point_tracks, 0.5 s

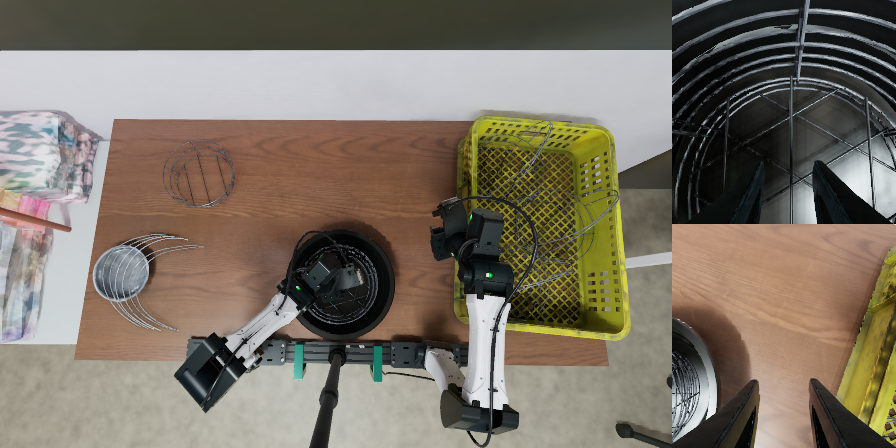R 254 11 853, -17 -36 92, 95 -30 6, 32. L 24 162 1015, 54 2 84, 27 94 -20, 31. Camera 1102, -1 -22 -98
0: (463.5, 248.9, 0.743)
1: (429.0, 231.5, 0.852)
2: (448.8, 225.1, 0.855)
10: (320.4, 284.0, 0.915)
11: (346.6, 287.6, 1.010)
12: (341.9, 270.6, 1.020)

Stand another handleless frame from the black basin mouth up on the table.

0: (463.5, 248.8, 0.743)
1: (429.0, 231.5, 0.852)
2: (448.8, 225.2, 0.855)
10: (326.2, 283.4, 0.943)
11: (350.0, 287.3, 1.041)
12: (344.9, 270.6, 1.052)
